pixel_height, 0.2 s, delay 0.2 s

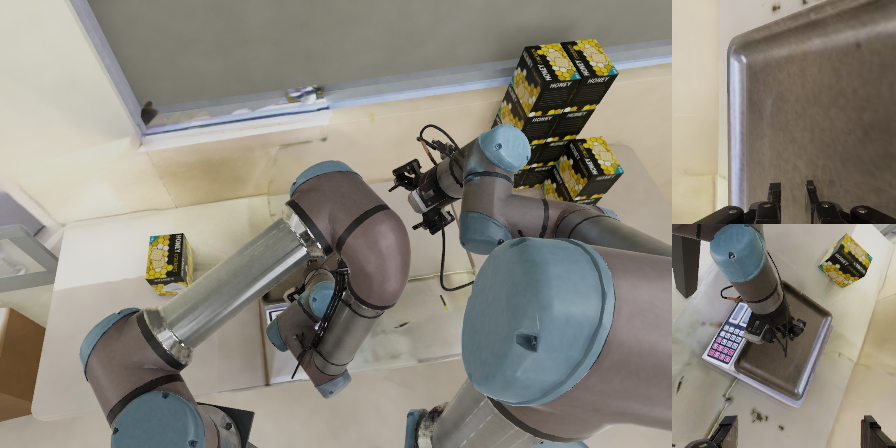R 145 810 533, -38 90 23, -53 -42 74, 88. L -72 1180 580, -17 73 66, 14 68 -72, 20. Camera 1322, 0 85 52, 100 0 0

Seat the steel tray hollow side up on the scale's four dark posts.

R404207512500500500499 L310264134500502498501
